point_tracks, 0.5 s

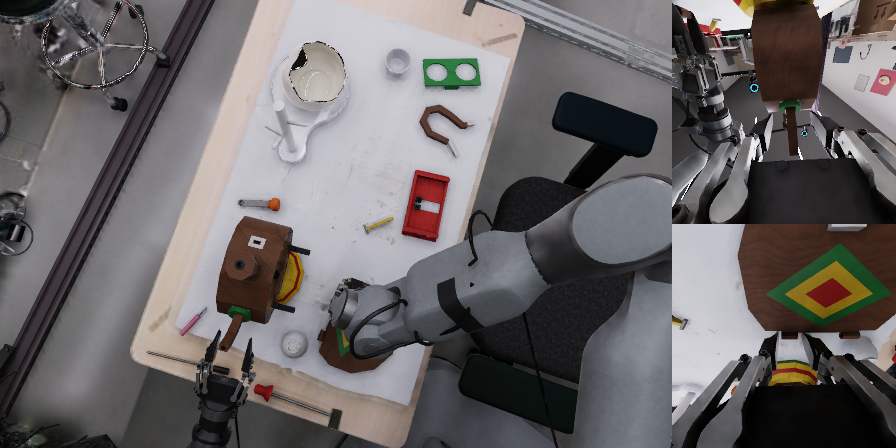R 0 150 1000, -23 4 97, -36 93 -12, 35. L -178 201 861, 25 -96 -15, -97 -26 2, 52. Camera 1037, 1 -13 -99
0: (351.4, 304.8, 0.883)
1: (341.0, 285.2, 1.003)
2: (331.2, 310.8, 0.997)
10: (219.3, 401.1, 0.879)
11: (214.3, 333.6, 0.862)
12: (253.9, 344.3, 0.861)

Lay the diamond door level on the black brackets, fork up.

0: (350.8, 304.5, 0.888)
1: (337.5, 293.0, 1.006)
2: (333.9, 302.3, 1.003)
10: (219.3, 401.1, 0.879)
11: (214.2, 333.5, 0.862)
12: (254.0, 344.3, 0.860)
